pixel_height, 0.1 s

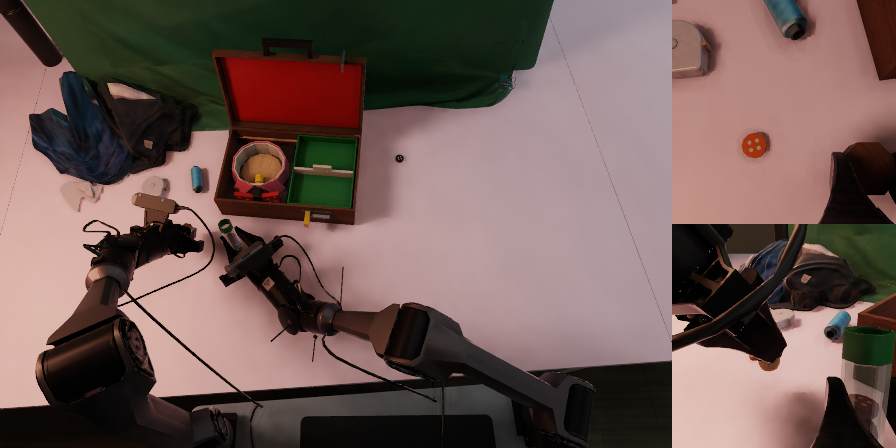R -235 849 361, -66 7 75, 75 8 66, 27. L -334 842 374, 14 81 57, 97 0 -24, 25. Camera 903, -2 91 42, 100 2 0

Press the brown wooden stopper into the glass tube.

R232238054500500500490 L189218119490504495475
